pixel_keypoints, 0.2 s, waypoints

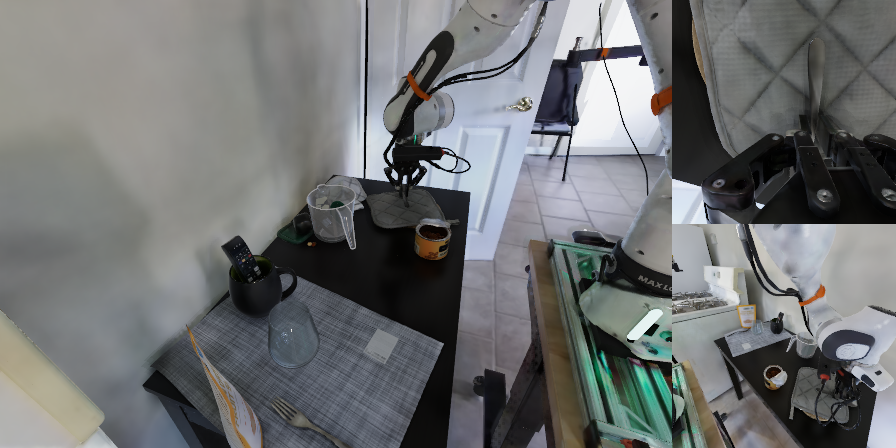R 217 -102 1044, 4 84 54, -100 4 1, 10. Camera 530, -4 -83 -55

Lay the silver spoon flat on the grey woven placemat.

R570399499571452499564452499
